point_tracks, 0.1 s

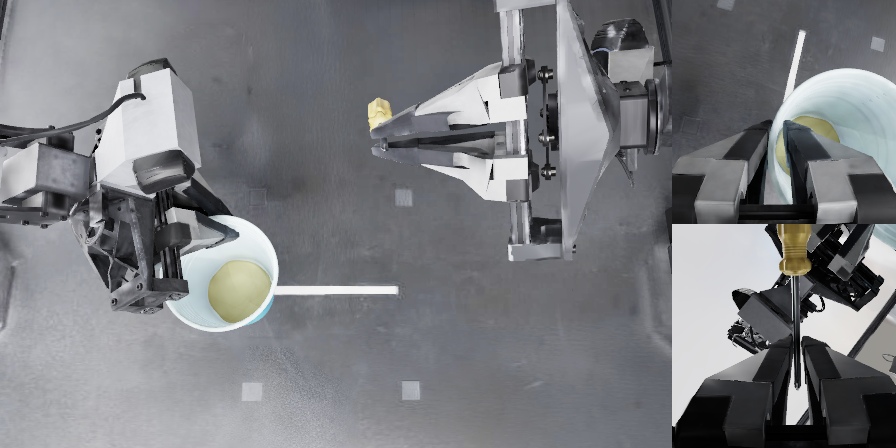R 35 -53 384, -94 2 34, 14 93 33, 4. L -93 3 528, 62 18 77, 22 90 -39, 5. Camera 691, 0 -28 -96
0: (604.7, 123.5, 0.343)
1: (390.3, 119.3, 0.380)
2: (394.8, 157.5, 0.388)
10: (96.5, 197.5, 0.436)
11: (228.1, 241.1, 0.523)
12: (223.5, 214.2, 0.533)

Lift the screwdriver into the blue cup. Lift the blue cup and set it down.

0: (594.5, 141.3, 0.331)
1: (370.1, 140.1, 0.357)
2: (373.0, 174.8, 0.361)
10: (108.5, 194.8, 0.424)
11: (242.5, 237.1, 0.510)
12: (238.9, 215.2, 0.518)
